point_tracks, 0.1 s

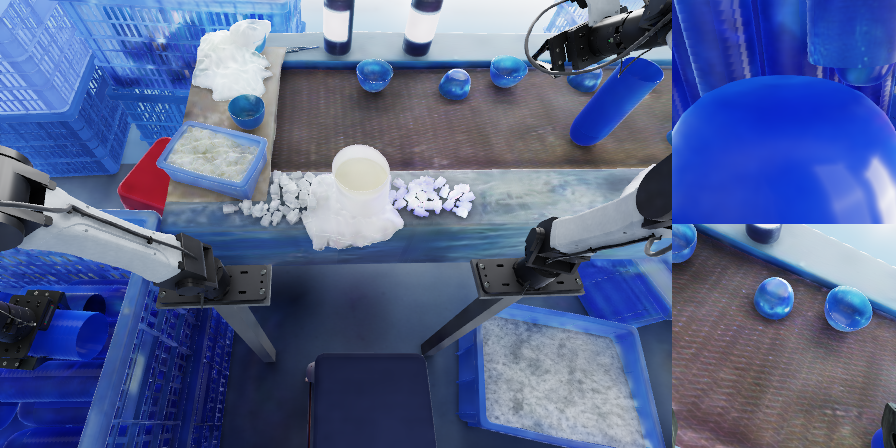R 417 -327 658, -20 -28 94, 90 -43 7, 98. L -542 210 679, -3 43 90, 6 -90 43, 88. Camera 665, 3 -50 -87
0: (622.3, 34.0, 0.546)
1: (533.0, 61.1, 0.654)
2: (587.1, 35.9, 0.662)
10: (1.9, 321.7, 0.571)
11: (64.6, 305.3, 0.702)
12: (41.5, 363.2, 0.655)

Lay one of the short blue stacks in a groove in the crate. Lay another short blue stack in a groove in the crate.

0: (632.5, 31.2, 0.546)
1: (542.6, 59.6, 0.657)
2: (599.5, 45.3, 0.667)
10: (25.8, 332.6, 0.607)
11: (75.9, 322.6, 0.734)
12: (59.2, 370.5, 0.689)
